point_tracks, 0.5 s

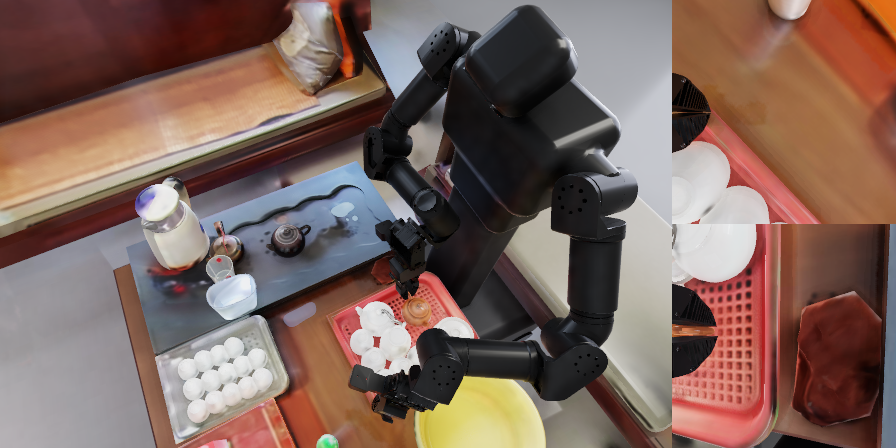R 200 194 1252, 10 72 69, 89 -38 26, 8. L 105 453 1113, -24 48 84, 29 -79 53, 0. Camera 1223, 0 -55 -83
0: (407.5, 265.3, 1.170)
1: (403.0, 295.2, 1.249)
2: (411.3, 291.0, 1.256)
10: (395.2, 397.9, 1.011)
11: (379.1, 401.0, 1.118)
12: (377.2, 409.1, 1.107)

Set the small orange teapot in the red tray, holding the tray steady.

0: (407.4, 276.9, 1.176)
1: (404.2, 305.3, 1.257)
2: (410.1, 302.2, 1.262)
10: (395.3, 397.1, 1.016)
11: (379.7, 400.2, 1.123)
12: (377.7, 408.2, 1.112)
